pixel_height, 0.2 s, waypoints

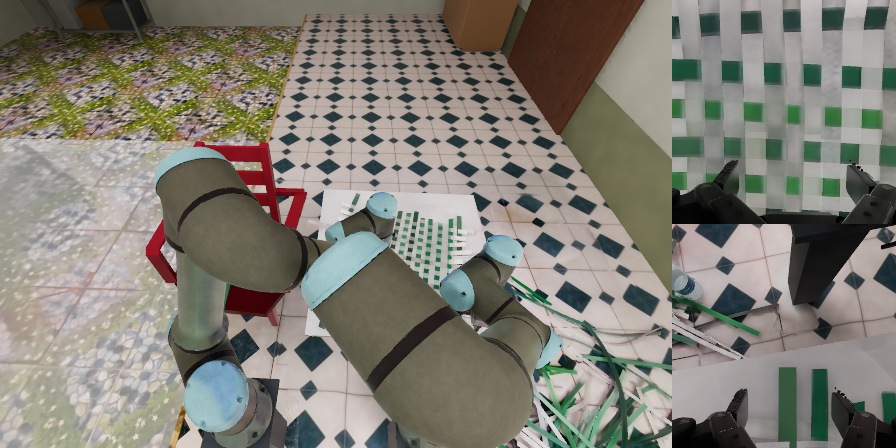R 342 864 346, -3 99 -13, -97 0 25, 70. L 108 886 537, 0 100 0, 25 0 97, 87. Camera 908, -1 77 64, 100 1 0

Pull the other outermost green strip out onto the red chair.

R461325039500500500460 L372271015500500500501
